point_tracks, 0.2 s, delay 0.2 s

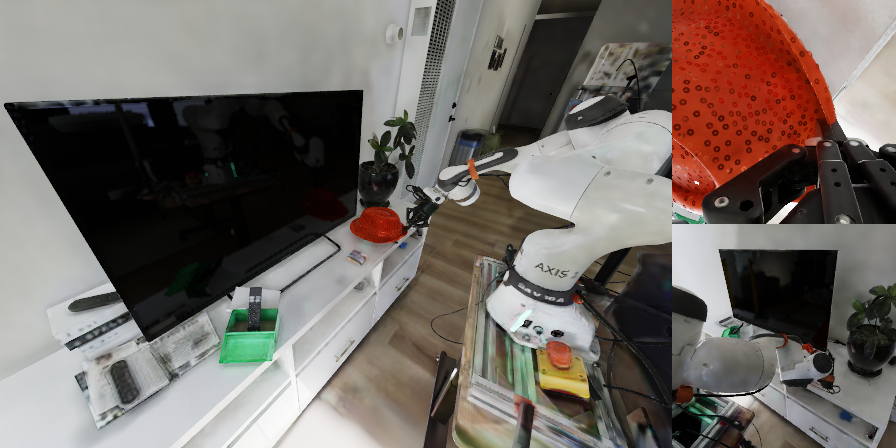R 321 22 1126, -61 73 32, 79 61 11, 3. Camera 678, 3 -85 -53
0: (425.2, 209.2, 1.087)
1: (404.3, 227.3, 1.125)
2: (408.1, 230.3, 1.127)

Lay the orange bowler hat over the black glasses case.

0: (422.0, 215.2, 1.109)
1: (401.4, 232.6, 1.144)
2: (404.6, 235.3, 1.146)
